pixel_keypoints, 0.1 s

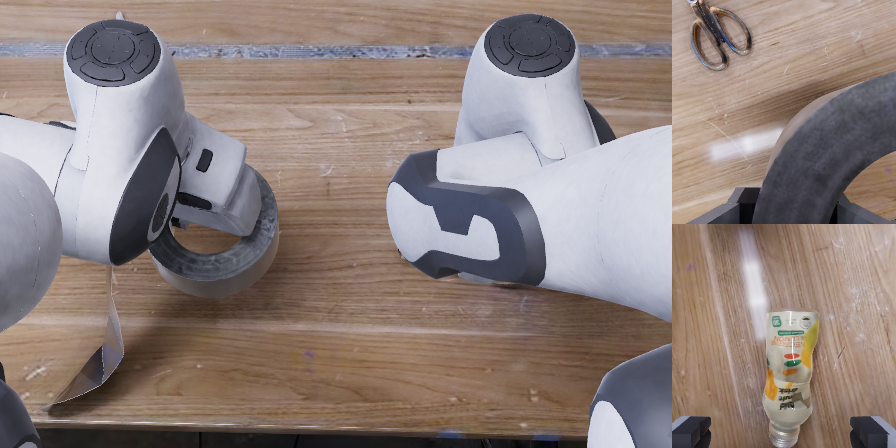R 152 -16 1079, 2 43 90, 23 -88 41, 77. L -171 -13 1058, -2 41 91, 96 27 -10, 28. Camera 1127, 0 -42 -91

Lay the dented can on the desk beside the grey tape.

R668403527642551525660421525 L310395500346489500306472500
